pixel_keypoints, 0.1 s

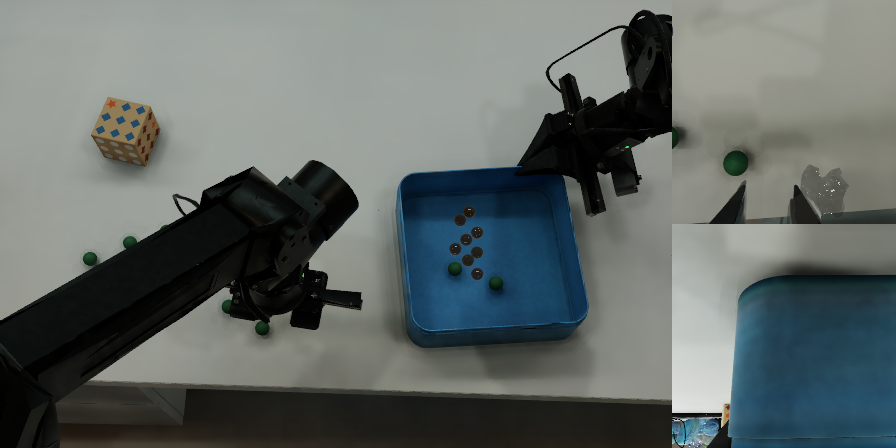R 217 -64 916, -64 35 68, 5 91 -41, 3. L -57 95 855, 0 40 92, 99 16 -7, 22. Camera 872, -2 -40 -91

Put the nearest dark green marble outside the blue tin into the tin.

R778350500685406499688427501 L426581506454643504420634504
